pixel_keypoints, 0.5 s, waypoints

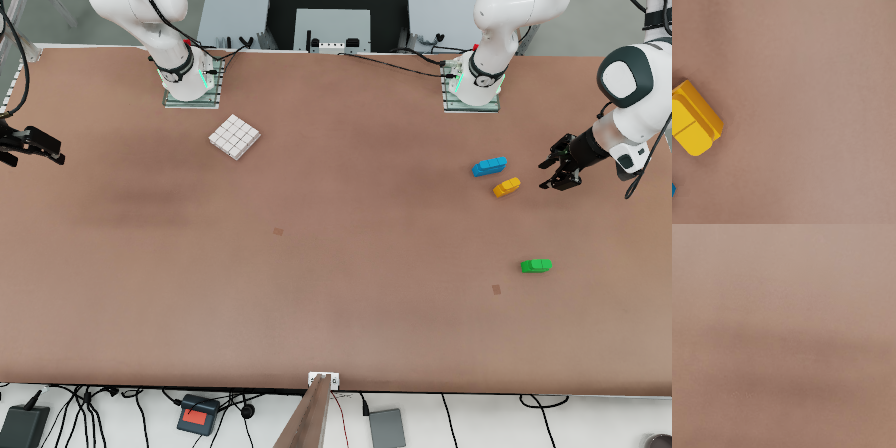R -594 -124 680, -1 29 96, -100 4 -3, 89. L 549 -127 894, -22 34 91, -21 90 -39, 60. Camera 1037, 0 -33 -94

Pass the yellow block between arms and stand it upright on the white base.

L717396702691448677677413667
